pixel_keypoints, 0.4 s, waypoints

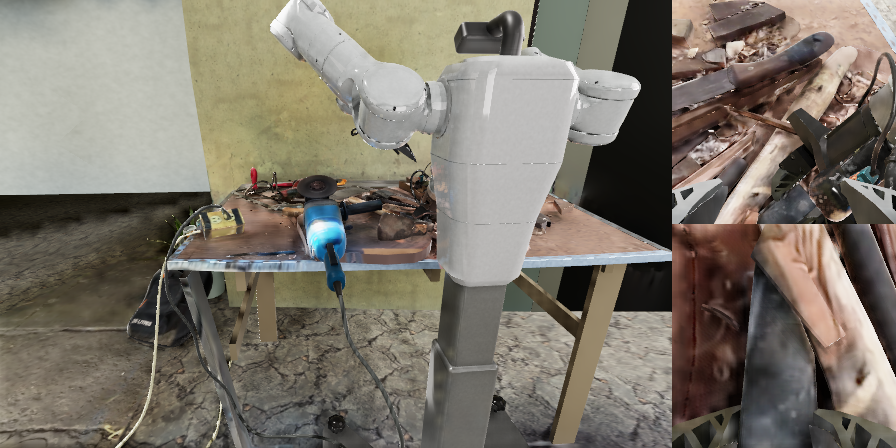R 285 -11 1187, -12 49 86, 81 -46 37, 33. L 234 -205 1118, 71 67 22, -11 41 -90, 53. Camera 402, 0 -94 -33

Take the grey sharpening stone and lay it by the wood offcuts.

R605458497586492496589488488 L549359500576407496575397504
